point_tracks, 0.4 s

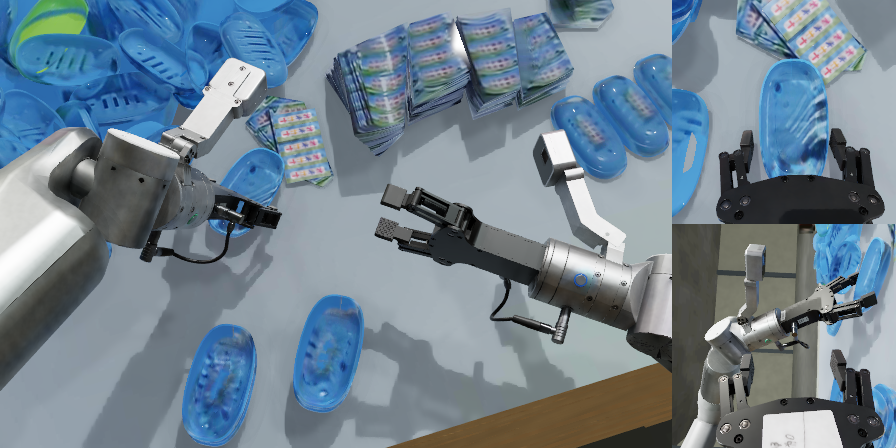R 55 -8 771, -93 -34 12, -2 38 93, 69. L -106 -25 900, 22 -1 97, 90 40 -20, 69. Camera 816, 0 -45 -89
0: (522.2, 260.6, 0.756)
1: (400.3, 195.9, 0.730)
2: (392.3, 233.5, 0.812)
10: (192.9, 198.1, 0.783)
11: (273.3, 216.8, 0.891)
12: (200.8, 184.3, 0.909)

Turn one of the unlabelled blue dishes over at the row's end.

0: (522.0, 260.9, 0.756)
1: (400.1, 195.9, 0.729)
2: (392.2, 233.9, 0.812)
10: (194.1, 199.5, 0.784)
11: (252.9, 209.2, 0.898)
12: (222.0, 195.3, 0.905)
